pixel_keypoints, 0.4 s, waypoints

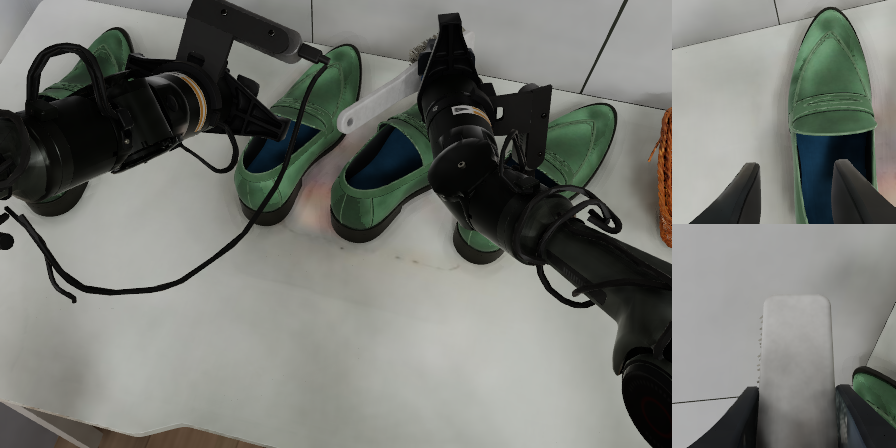R 116 -175 737, 0 -65 76, 10 76 65, 31. L -105 -142 708, 23 -30 93, 91 41 -9, 29. Camera 763, 0 -48 -88

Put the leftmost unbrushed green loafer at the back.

R619396493595281501607298471 L406344594431374596394351585
